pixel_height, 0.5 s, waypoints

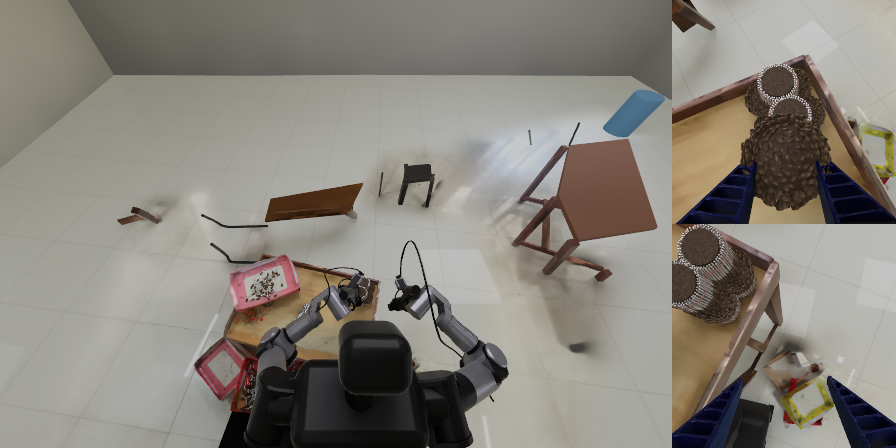R 304 1182 461, -11 91 39, 96 0 26, 83. L 101 1173 503, 37 79 50, 80 1 -60, 50. Camera 1333, 1 79 62, 100 -1 0

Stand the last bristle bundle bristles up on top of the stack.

R399303151500500500501 L359289153500500499487
